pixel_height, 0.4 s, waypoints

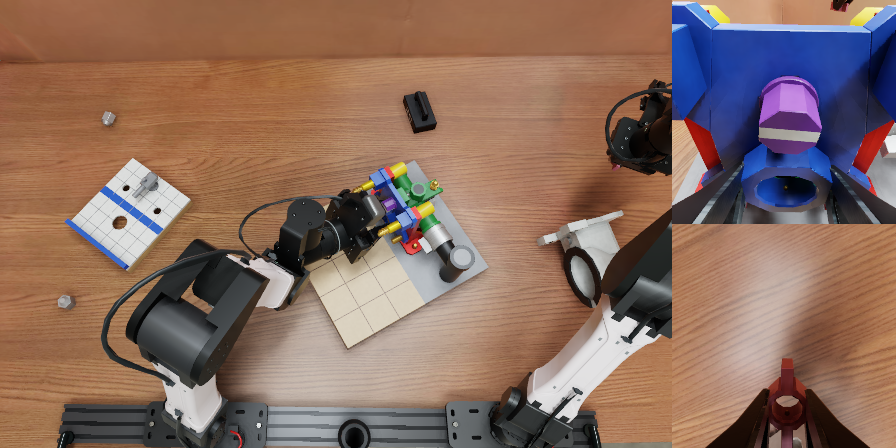R 500 752 411, 8 96 26, 92 3 -39, 21. L 83 789 317, 84 27 46, 48 0 -88, 44. Camera 888, 0 93 36, 100 0 0

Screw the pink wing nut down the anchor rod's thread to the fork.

R548156184496540500479 L383216098500500500456
